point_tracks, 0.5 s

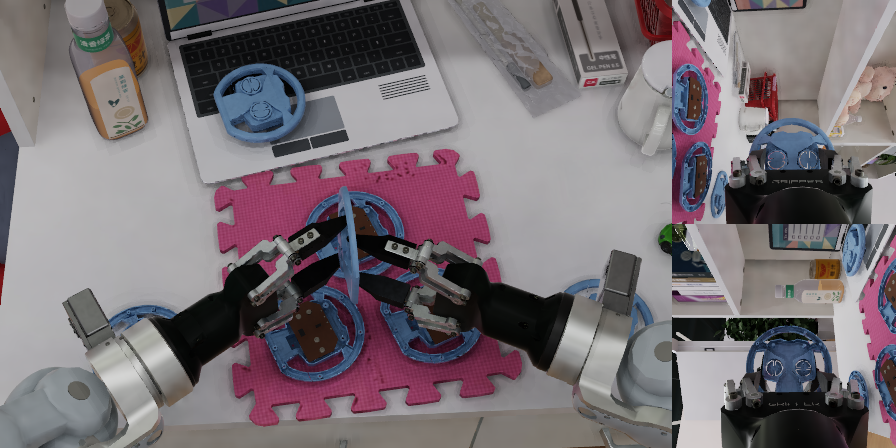R 19 30 938, -92 -34 19, 0 49 87, 69. L 4 14 948, 79 -53 30, 0 -50 -87, 64. Camera 1007, 0 -49 -87
0: (483.6, 305.2, 0.915)
1: (357.7, 234.4, 0.900)
2: (356.1, 279.7, 0.977)
10: (231.2, 312.5, 0.912)
11: (340.7, 216.4, 0.912)
12: (340.0, 261.1, 0.984)

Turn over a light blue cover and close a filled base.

0: (556.2, 310.0, 0.915)
1: (422.1, 256.7, 0.898)
2: (425.7, 293.1, 0.984)
10: (223.9, 299.8, 0.917)
11: (342.0, 219.9, 0.923)
12: (333.6, 253.5, 0.988)
